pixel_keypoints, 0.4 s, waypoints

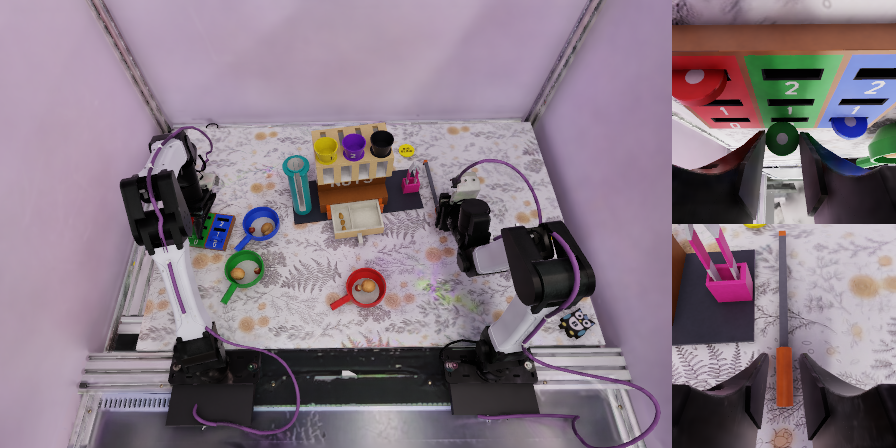R 286 -46 1068, -9 -63 77, 100 -8 5, 29. L -378 18 1071, -2 71 70, 99 12 -10, 29. Camera 967, -2 -50 -86

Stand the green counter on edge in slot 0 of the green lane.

R622518501599475501615474500 L347455495363505501357503498
